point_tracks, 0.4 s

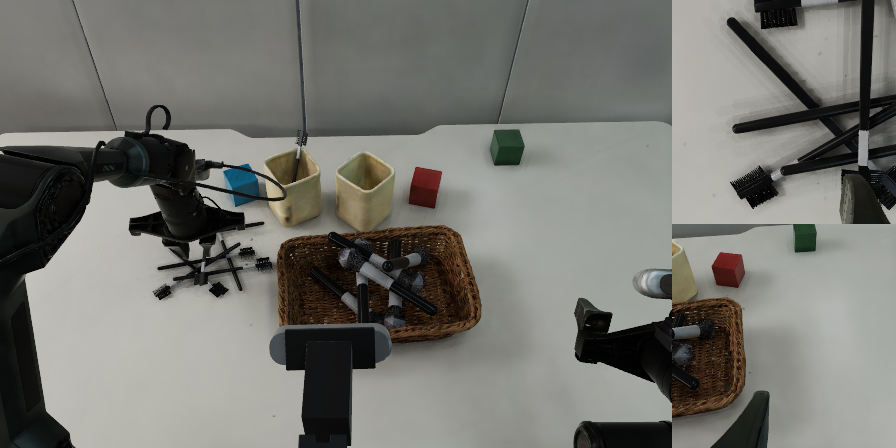R 310 93 645, 2 -31 95, 100 7 0, 101. L -218 37 975, -1 53 85, 100 -4 4, 26. Camera 834, 0 -66 -75
0: (698.6, 378.0, 0.531)
1: (578.4, 310.3, 0.645)
2: (695.2, 318.4, 0.645)
10: (180.7, 204.9, 0.873)
11: (211.3, 246.8, 0.976)
12: (181.5, 248.2, 0.974)

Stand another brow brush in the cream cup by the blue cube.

0: (698.6, 378.0, 0.531)
1: (578.5, 310.2, 0.645)
2: (695.3, 318.3, 0.645)
10: (185.6, 215.4, 0.900)
11: (214.7, 254.7, 1.004)
12: (186.3, 256.1, 1.002)
